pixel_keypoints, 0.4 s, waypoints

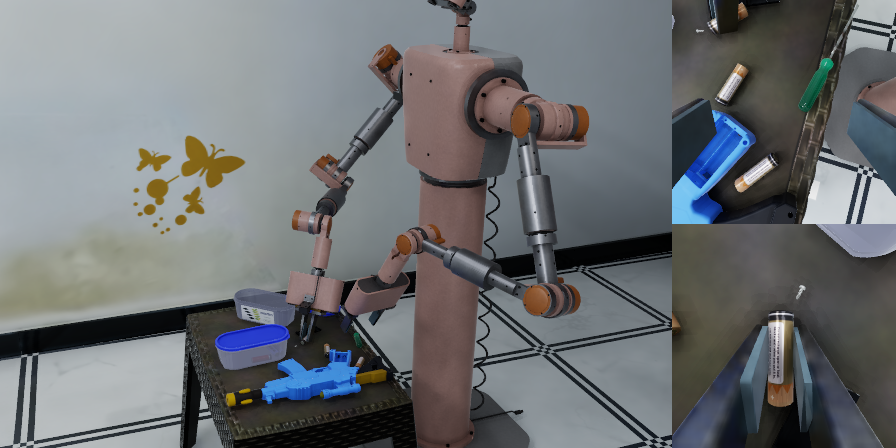R -76 288 1909, -18 98 -5, -91 -15 39, 13. L 57 243 1826, -34 68 65, 82 -13 56, 78. Camera 941, 0 -94 -34

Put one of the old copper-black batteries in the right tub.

R480578494475649494467646493 L541602500
